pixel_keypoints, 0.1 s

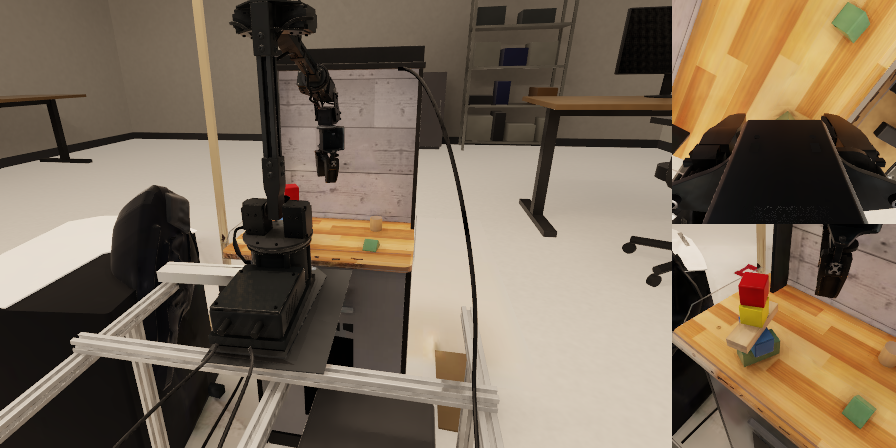R -20 -106 839, 1 94 35, 31 32 -89, 51. Camera 341, -1 -94 -35

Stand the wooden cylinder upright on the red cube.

R501350515498429517508441511
